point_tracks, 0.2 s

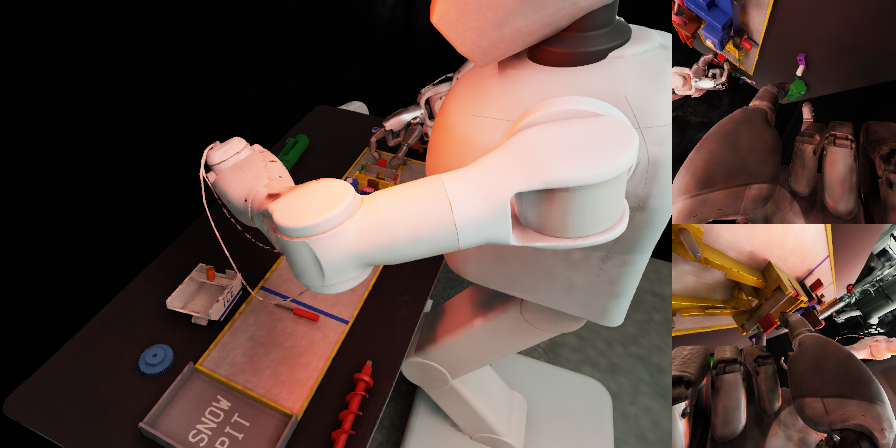R 130 -173 1206, -32 94 13, 87 34 -36, 31, tips -54 -72 198, -50 -113 198, -28 -77 96, -8 -81 90, 9 -89 81. L -174 -110 1029, 28 36 89, -82 -39 41, 31, tips -54 73 195, -52 113 196, -29 79 95, -10 81 92, 9 87 82. Camera 765, 0 -73 -68
0: (399.9, 115.3, 1.190)
1: (376.1, 156.2, 1.215)
2: (393.6, 161.9, 1.197)
3: (-0.054, -0.072, 0.198)
4: (-0.050, -0.113, 0.198)
5: (-0.028, -0.077, 0.096)
6: (-0.008, -0.081, 0.090)
7: (0.009, -0.089, 0.081)
10: (234.3, 148.8, 0.922)
11: (251.0, 171.8, 1.040)
12: (267.9, 179.6, 1.018)
13: (-0.054, 0.073, 0.195)
14: (-0.052, 0.113, 0.196)
15: (-0.029, 0.079, 0.095)
16: (-0.010, 0.081, 0.092)
17: (0.009, 0.087, 0.082)

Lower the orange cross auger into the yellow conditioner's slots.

0: (402.5, 107.4, 1.188)
1: (379.2, 148.7, 1.213)
2: (395.4, 153.9, 1.196)
3: (-0.053, -0.073, 0.197)
4: (-0.050, -0.112, 0.198)
10: (234.2, 148.7, 0.922)
11: (250.6, 171.5, 1.040)
12: (268.3, 179.7, 1.018)
14: (-0.052, 0.112, 0.195)
17: (0.009, 0.088, 0.082)
